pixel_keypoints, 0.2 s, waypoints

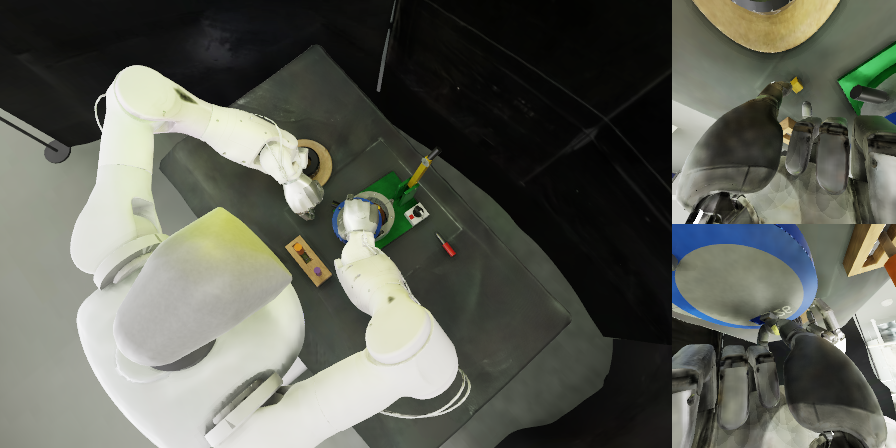R 32 -39 1038, -11 -13 99, -46 88 6, 0, tips -41 -92 190, -40 -95 190, -27 -77 97, -7 -79 92, 11 -87 82. L -84 -58 1113, 22 8 97, 59 78 -20, 31, tips -49 73 196, -49 113 195, -27 78 99, -5 79 94, 13 85 84. Camera 1119, -2 -24 -97

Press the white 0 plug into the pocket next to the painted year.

R518487504t500500500 L459463500478483499466459501t500500500i500500500r500500500
